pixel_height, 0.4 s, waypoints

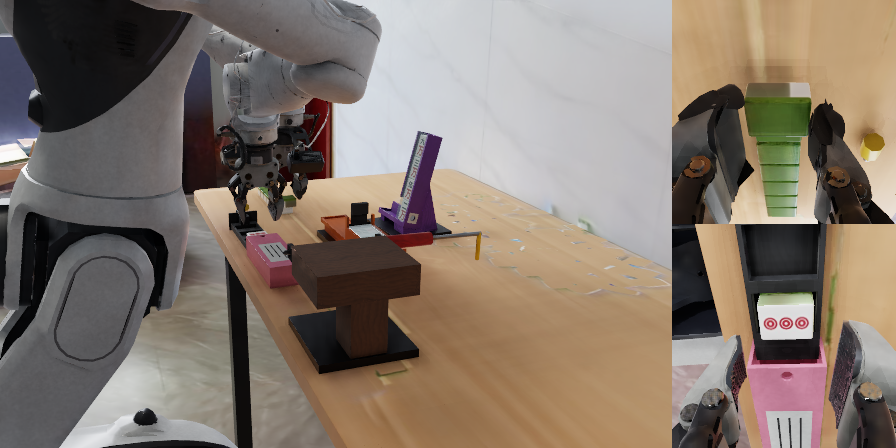R -144 383 1222, -2 100 9, 95 -1 32, 52. L -105 392 1409, 0 100 0, -95 0 -32, 34. Camera 442, 0 31 95, 100 0 0

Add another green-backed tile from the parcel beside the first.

R258225043499498500501 L287200038500500500466
